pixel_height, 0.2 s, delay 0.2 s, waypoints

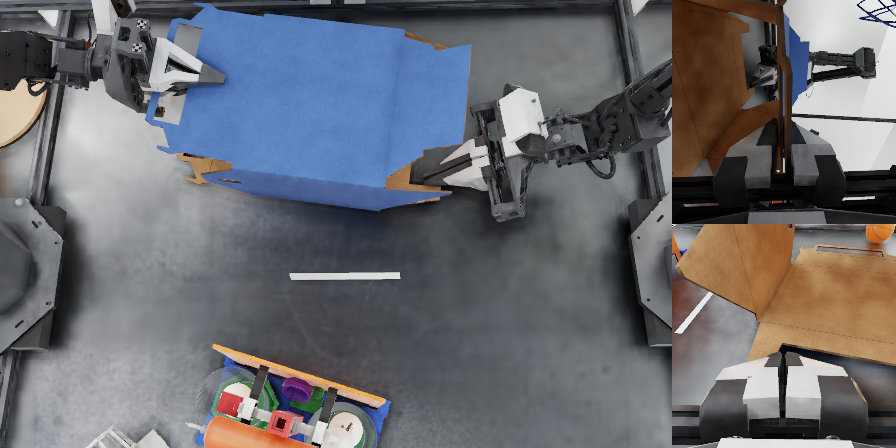R 112 759 305, -91 40 -10, -11 1 99, 0. L -164 648 392, 99 14 -7, 14 -99 -1, 2. Camera 781, -2 95 30, 100 2 0

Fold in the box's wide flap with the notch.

R432183022501500500500 L214080133500499500498
